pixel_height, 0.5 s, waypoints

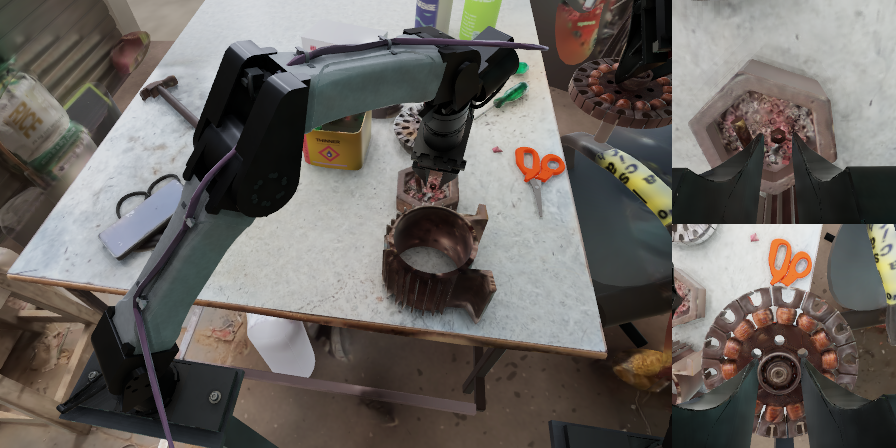R 319 289 407, -1 78 62, 100 0 2, 30. L 127 513 457, 12 93 35, 94 0 -35, 21. Camera 564, -6 81 59, 100 8 0

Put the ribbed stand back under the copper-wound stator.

R638068276500500500470 L440147137506500492500
